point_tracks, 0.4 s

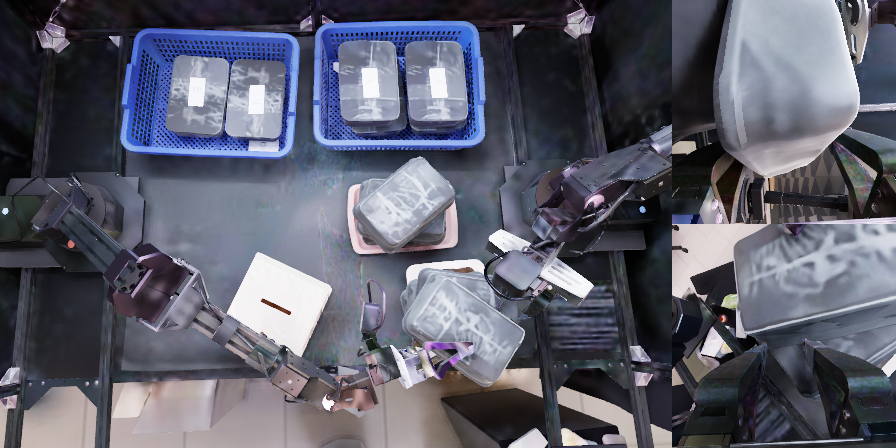R 278 136 734, -22 80 55, -69 -53 49, 30. L 197 194 732, 93 -35 8, 1 -20 -98, 59. Camera 952, 1 -20 -98
0: (547.9, 251.6, 0.667)
1: (525.7, 320.0, 0.721)
2: (497.9, 300.1, 0.746)
10: (390.5, 375.5, 0.723)
11: (468.0, 348.4, 0.694)
12: (454.2, 345.2, 0.771)

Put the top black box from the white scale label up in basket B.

0: (547.6, 251.1, 0.667)
1: (524.4, 319.4, 0.722)
2: (496.9, 299.5, 0.746)
10: (390.2, 376.0, 0.722)
11: (462.4, 347.8, 0.721)
12: (458.9, 347.0, 0.741)
